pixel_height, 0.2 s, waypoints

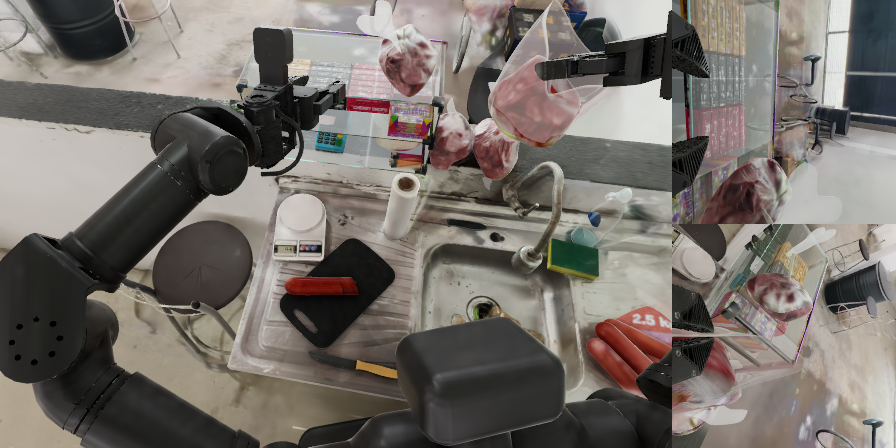R 331 429 540, -45 62 65, 88 16 46, 4. L -29 512 612, 30 37 88, 95 -12 -28, 55. Camera 977, 0 86 50, 100 0 0

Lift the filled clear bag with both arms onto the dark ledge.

R570057550500513502496 L350074484505481489499
